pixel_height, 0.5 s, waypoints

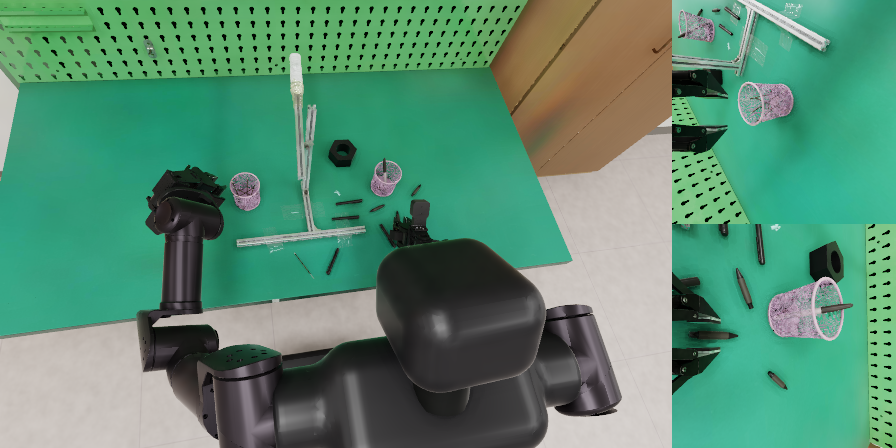R 344 1130 544, -5 66 75, 100 0 7, 27. L -217 949 540, 30 79 54, -75 -16 64, 29. Camera 1154, 10 90 42, 99 -11 0

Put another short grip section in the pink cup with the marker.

R400222018501500500473 L216185205500500500501
